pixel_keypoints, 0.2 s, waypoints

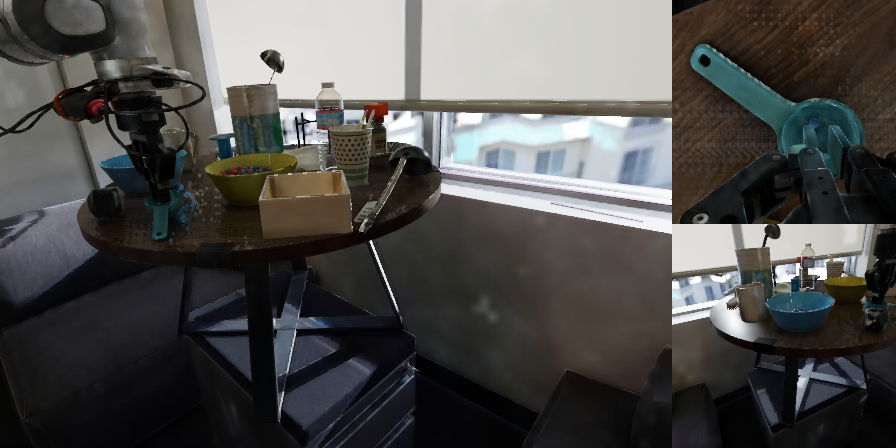R -305 -51 680, 6 92 39, -75 -21 62, 15. Camera 235, -6 -92 -38

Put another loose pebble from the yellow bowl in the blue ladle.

R315294485338405488327403480
